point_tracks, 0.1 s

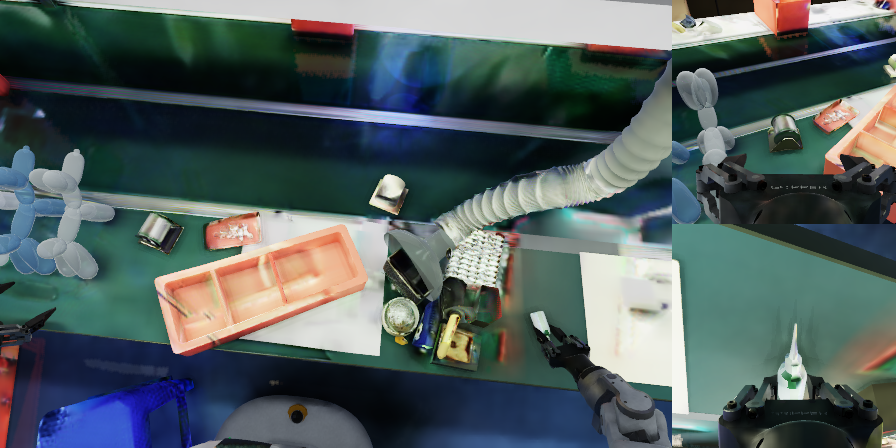R 495 250 1087, -15 -37 91, -98 20 -8, 31. L -567 133 854, 39 -43 82, 88 44 -18, 102. Camera 1120, 0 -37 -93
0: (574.6, 361.2, 0.977)
1: (552.8, 326.3, 1.089)
2: (532.8, 331.0, 1.085)
10: (-31.9, 334.7, 0.756)
11: (59.8, 310.1, 0.843)
12: (10.9, 279.7, 0.865)

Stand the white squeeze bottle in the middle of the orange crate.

0: (577.0, 360.3, 0.965)
1: (553.1, 325.3, 1.076)
2: (535.5, 329.6, 1.072)
